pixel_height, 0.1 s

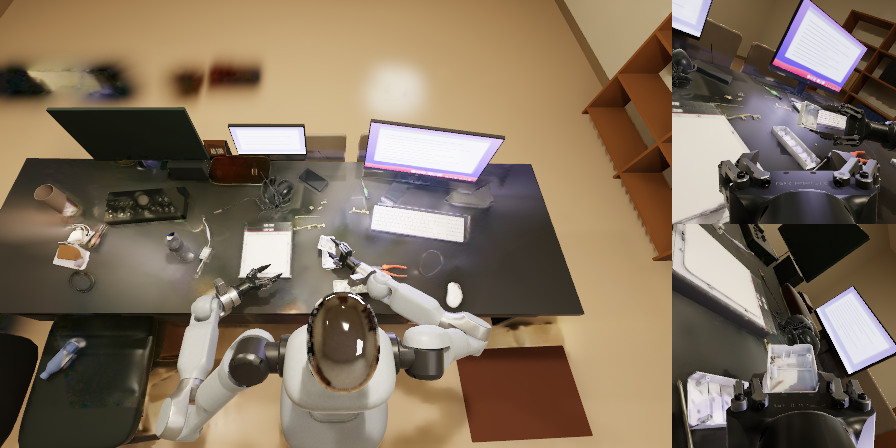R -2 1309 572, -65 28 71, 25 -80 55, 60. L -220 1285 455, 74 24 62, 65 -48 -59, 87. Camera 1413, 2 89 46, 100 -2 0

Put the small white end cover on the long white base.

R326247107513487492486 L279267123498507492499
